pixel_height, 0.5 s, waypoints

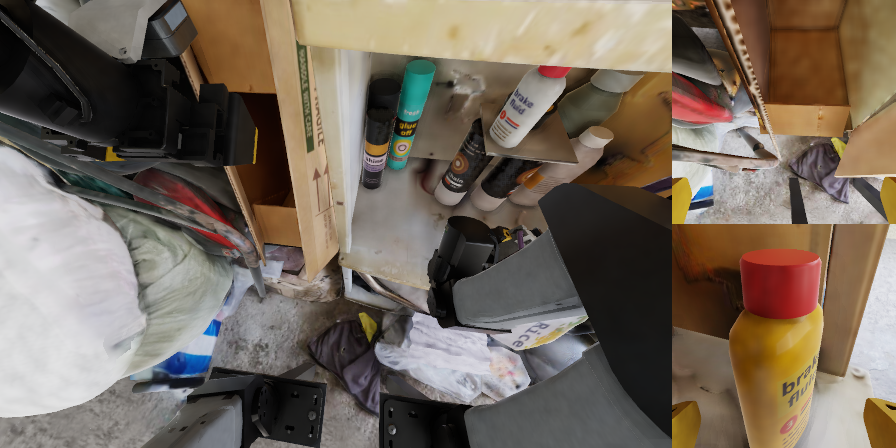R 337 400 131, 98 15 16, 16 -2 -99, 79. L -158 152 182, 6 89 46, 99 -1 -11, 93. Camera 454, -5 87 49, 100 6 0

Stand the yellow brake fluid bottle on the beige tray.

R538261041493495502501 L198149302
